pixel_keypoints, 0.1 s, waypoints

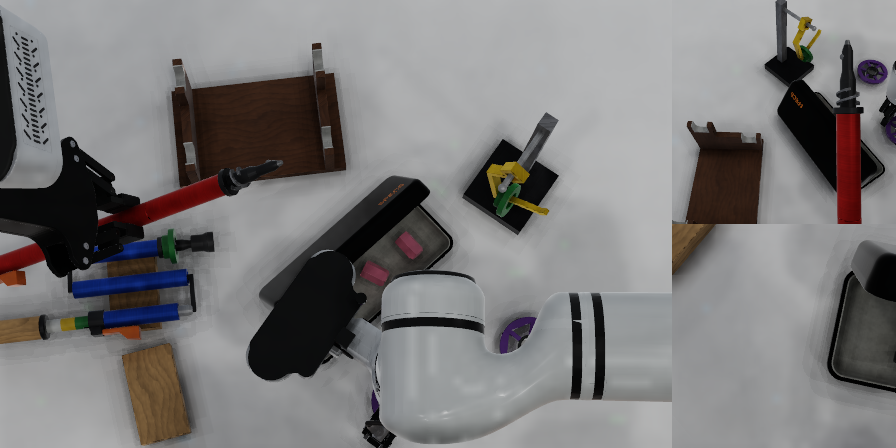R 56 149 901, 0 26 97, 58 -79 21, 51. L -150 -4 747, 49 14 86, 17 95 -25, 15. Camera 924, 0 -26 -97

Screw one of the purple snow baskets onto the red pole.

R581732443548802452591710450 L158448500290513502287472497
